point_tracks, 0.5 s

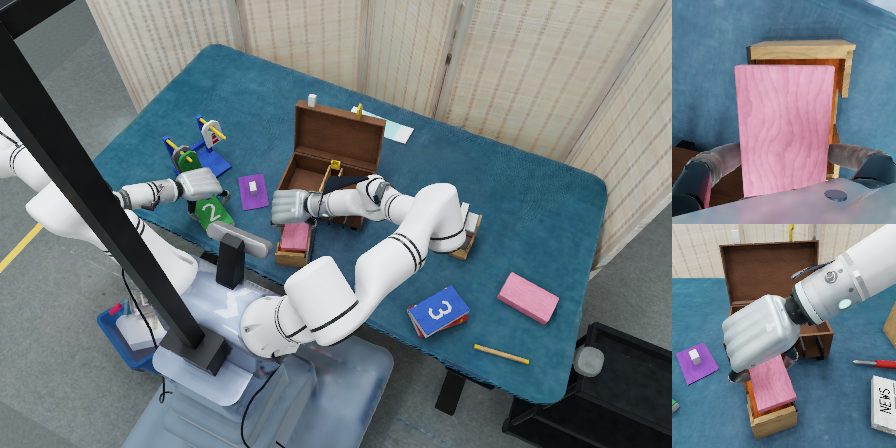R -99 1 1250, 13 43 90, -99 -4 16, 63, tips -4 84 135, -14 137 153, -15 87 76, -34 78 72, -51 80 66. L -341 -41 1325, 9 64 77, 80 -51 32, 74, tips 5 77 139, 18 142 151, 21 87 84, 37 78 73, 54 80 67. Camera 1155, 1 -53 -85
0: (287.0, 202.5, 1.143)
1: (313.1, 225.0, 1.244)
2: (281.4, 223.7, 1.257)
3: (-0.004, 0.084, 0.135)
4: (-0.014, 0.137, 0.153)
5: (-0.015, 0.087, 0.076)
6: (-0.034, 0.078, 0.072)
7: (-0.051, 0.080, 0.066)
10: (196.2, 177.3, 1.234)
11: (225.2, 200.3, 1.341)
12: (194.5, 217.5, 1.310)
13: (0.005, 0.077, 0.139)
14: (0.018, 0.142, 0.151)
15: (0.021, 0.087, 0.084)
16: (0.037, 0.078, 0.073)
17: (0.054, 0.080, 0.067)

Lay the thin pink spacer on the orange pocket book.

0: (284.2, 202.8, 1.147)
1: (301.3, 224.7, 1.252)
2: (287.7, 224.3, 1.258)
3: (-0.004, 0.083, 0.135)
4: (-0.014, 0.136, 0.153)
6: (-0.034, 0.079, 0.072)
10: (196.2, 177.2, 1.233)
11: (226.3, 199.6, 1.342)
12: (193.4, 218.0, 1.309)
